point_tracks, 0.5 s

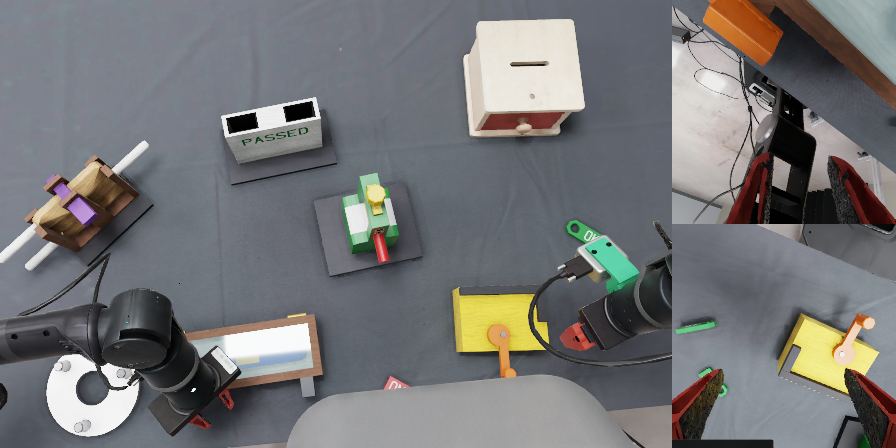R 333 123 725, 1 30 96, -90 42 -12, 98. L -156 250 771, 19 61 77, 71 -63 32, 30. Camera 921, 0 -22 -98
0: (655.2, 308.2, 0.610)
1: (645.5, 302.9, 0.732)
2: (565.0, 344.7, 0.718)
10: (181.4, 377.0, 0.679)
11: (231.9, 400.6, 0.779)
12: (202.6, 428.3, 0.763)

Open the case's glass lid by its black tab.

0: (656.0, 310.1, 0.611)
1: (646.1, 304.5, 0.732)
2: (565.8, 346.2, 0.718)
10: (225.5, 355.1, 0.705)
11: (267.4, 386.4, 0.802)
12: (234.2, 405.3, 0.791)
